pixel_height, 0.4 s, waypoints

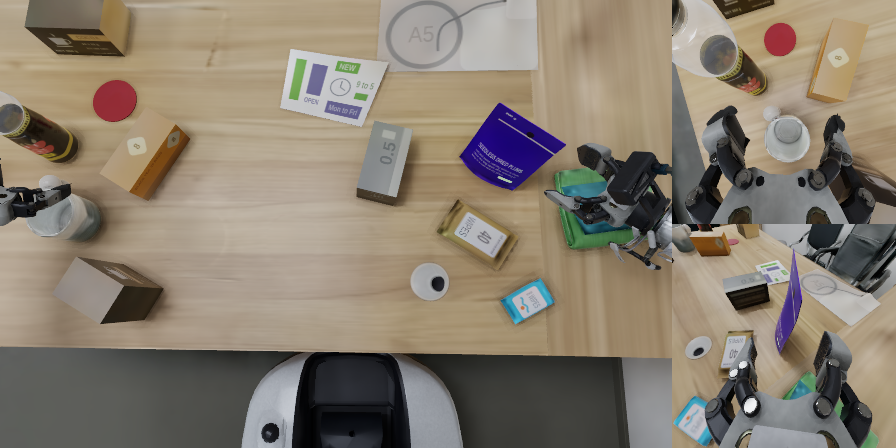R 337 715 205, -73 33 59, 62 -4 79, 83. L -533 713 202, 15 76 64, 96 5 -28, 107. Camera 866, -4 98 17, 100 4 0

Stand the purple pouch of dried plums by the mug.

R529149135506497506499 L035179153500500500501
